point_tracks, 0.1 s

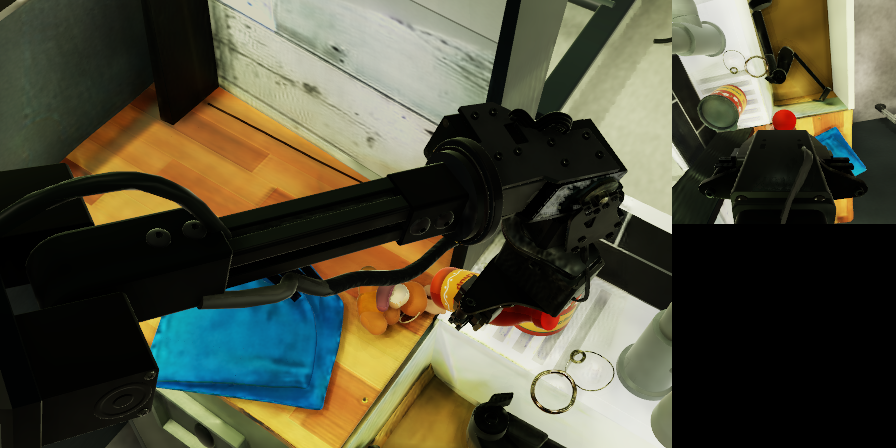R 107 49 556, -8 49 87, -73 56 -39, 26. Camera 620, 0 -59 -81
0: (551.2, 204.1, 0.452)
1: (518.5, 277.0, 0.565)
2: (473.2, 317.7, 0.547)

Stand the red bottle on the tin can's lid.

0: (555.4, 180.4, 0.460)
1: (516.1, 278.4, 0.564)
2: (500.0, 299.0, 0.554)
